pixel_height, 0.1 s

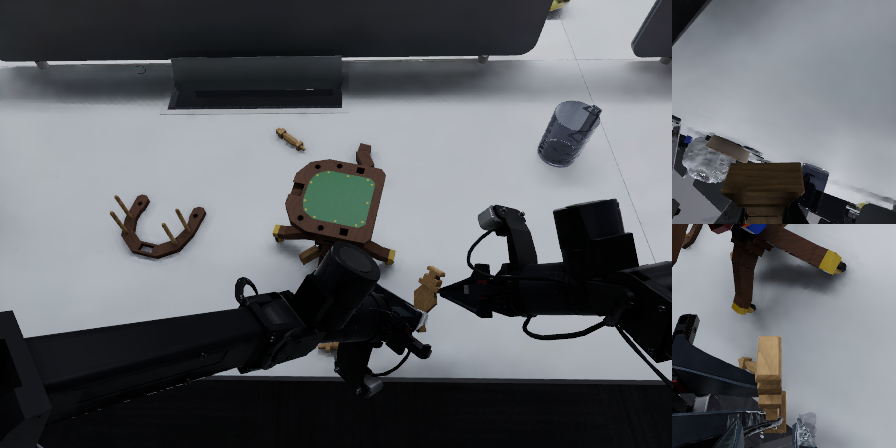R 139 570 257, -69 66 28, 72 64 27, 26. L 90 615 248, 72 64 27, -60 38 70, 19. Camera 707, -2 84 54, 100 3 0

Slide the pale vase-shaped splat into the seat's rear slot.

R451295132500500500499 L415314092500500500481
